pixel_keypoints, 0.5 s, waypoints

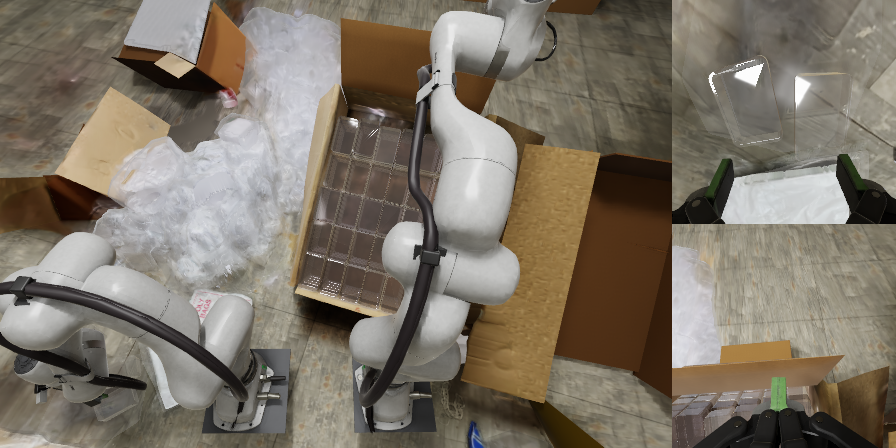R 369 -462 857, 19 -26 95, 96 26 -12, 0. L -750 511 1135, -1 54 84, -39 -77 50, 91. Camera 1380, 2 -54 -84

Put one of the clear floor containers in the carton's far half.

R662193494646213496654216496 L246735502266719501269770503
